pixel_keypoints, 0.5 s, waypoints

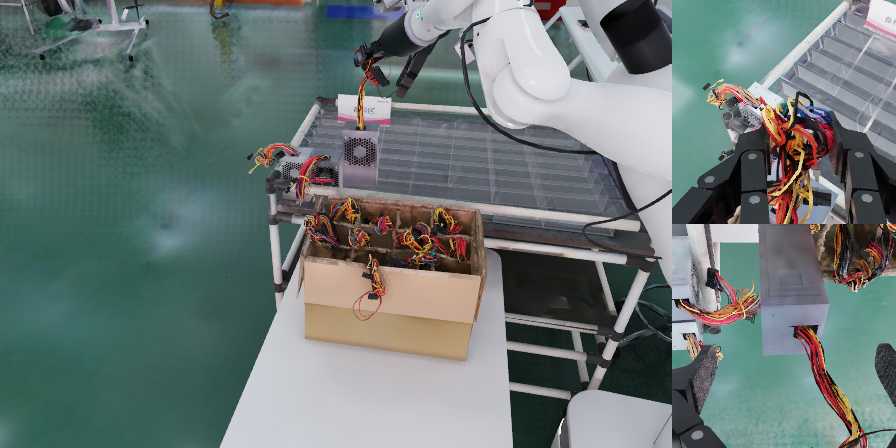R 144 -305 1245, -44 78 44, -10 45 -89, 95. L 64 -365 1195, -38 -2 92, 90 -25 37, 32. Camera 1028, 0 -81 -58

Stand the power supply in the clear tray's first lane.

R585226497556286498557306500 L556226506535248500526249510
